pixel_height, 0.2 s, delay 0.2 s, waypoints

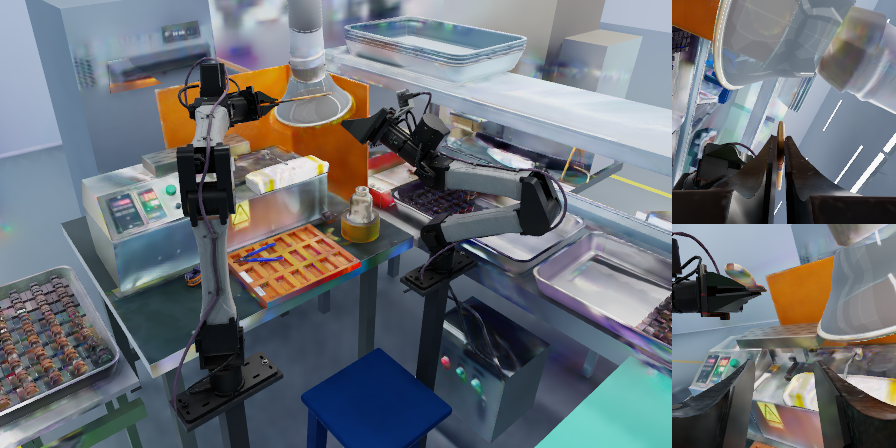R 36 460 1235, -77 -45 45, 34 31 89, 44. L -160 423 1271, 47 24 85, -16 -93 34, 5. Camera 828, 0 52 85, 100 0 0

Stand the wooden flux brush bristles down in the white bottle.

R342108410510497529499 L272103407498501497495
